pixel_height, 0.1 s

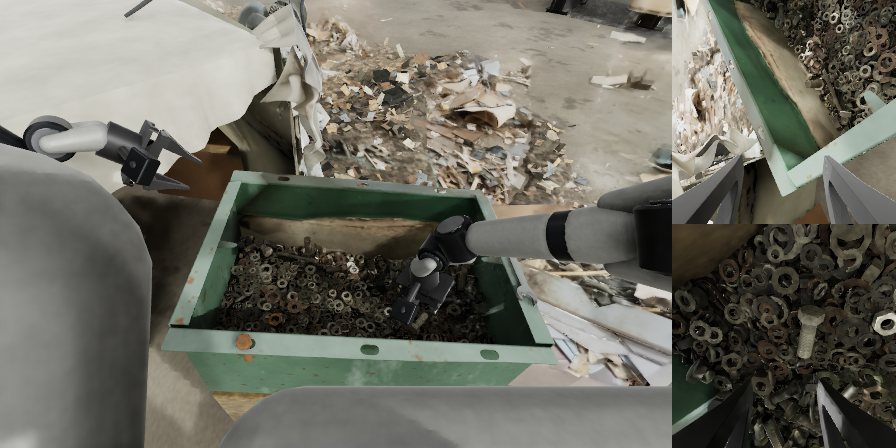R 197 660 384, 20 98 -8, -78 21 59, 41. L -267 365 482, 67 69 26, -50 69 -53, 49. Base. Camera 779, 0 72 69, 100 1 0

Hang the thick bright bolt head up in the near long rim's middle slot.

R422309106500503498501 L189173414500500500501 B500500500
